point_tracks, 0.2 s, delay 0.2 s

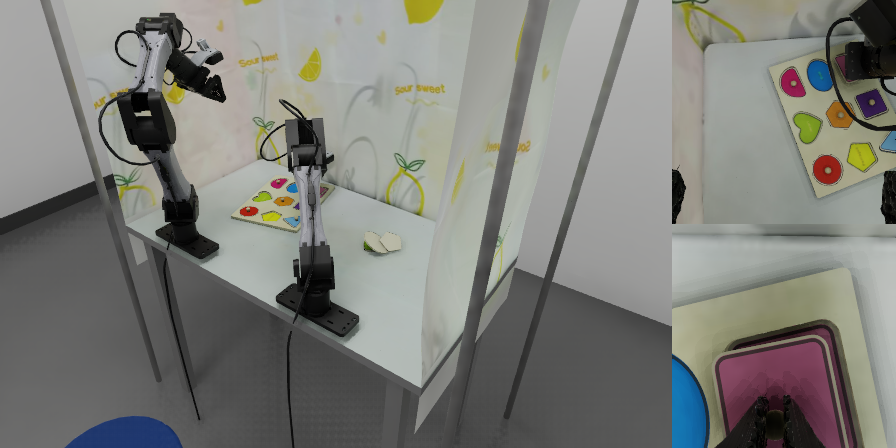R -70 -124 1582, 17 55 82, 81 39 -43, 10. L -343 -359 1344, 45 38 81, 73 37 -57, 94. Camera 787, 0 -84 -54
0: (306.1, 161.9, 1.484)
1: (310.8, 184.2, 1.588)
2: (318.1, 187.5, 1.575)
10: (181.3, 66.6, 1.247)
11: (224.2, 98.9, 1.312)
12: (200.2, 90.1, 1.377)

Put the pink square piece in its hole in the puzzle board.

0: (306.2, 161.4, 1.484)
1: (311.8, 184.4, 1.586)
2: (316.7, 186.6, 1.578)
10: (181.4, 66.6, 1.247)
11: (224.3, 98.9, 1.312)
12: (200.1, 89.9, 1.377)
